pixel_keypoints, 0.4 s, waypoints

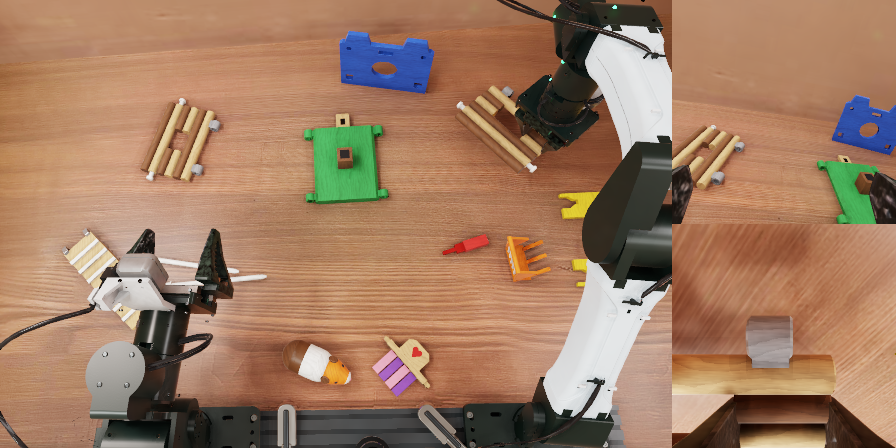R 325 -137 793, 4 36 93, 64 71 -30, 40. L -197 19 621, 8 -93 36, 97 -1 -23, 91. Camera 786, -4 -33 -94

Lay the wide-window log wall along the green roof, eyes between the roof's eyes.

R705283458671349457684352477 L327665500
